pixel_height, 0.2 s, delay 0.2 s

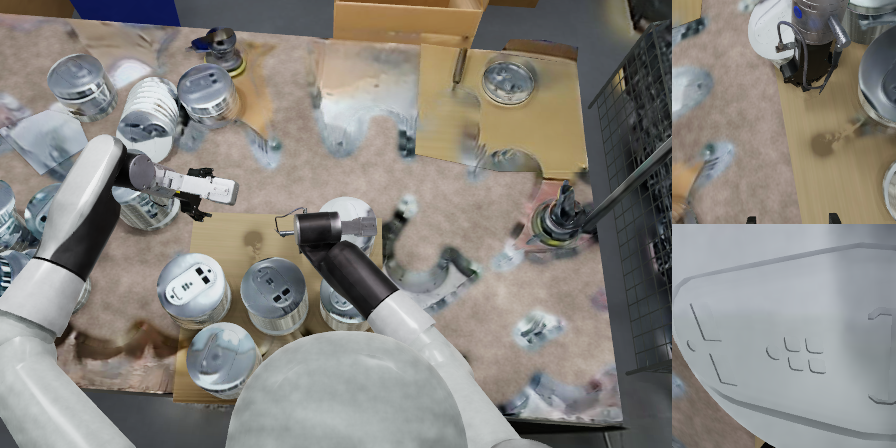R -58 1171 476, -16 93 32, 10 34 -94, 0. L -243 1015 497, 36 90 25, -17 33 -93, 69. Camera 1204, 2 92 40, 100 -2 0

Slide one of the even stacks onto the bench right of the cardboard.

R313233030499502498500 L208196189500500500501
